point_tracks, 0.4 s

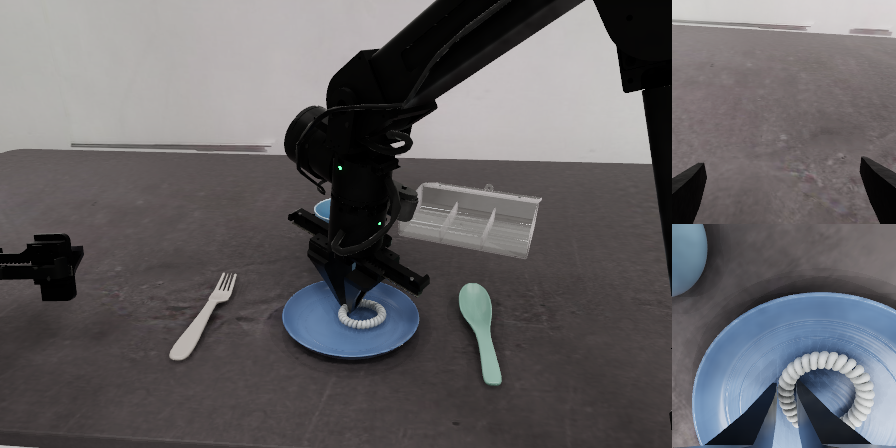R 13 87 619, -6 81 59, 75 43 -50, 11. L -310 33 558, 12 -16 98, 99 -3 -12, 88. Camera 359, 0 -91 -42
0: (356.9, 214.7, 0.548)
1: (337.7, 294.6, 0.626)
2: (358.3, 308.0, 0.611)
10: (-66.3, 287.9, 0.440)
11: (81.8, 255.1, 0.551)
12: (-15.8, 257.2, 0.564)

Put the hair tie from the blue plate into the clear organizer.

0: (403.7, 148.1, 0.561)
1: (386.9, 235.9, 0.638)
2: (398.9, 244.4, 0.626)
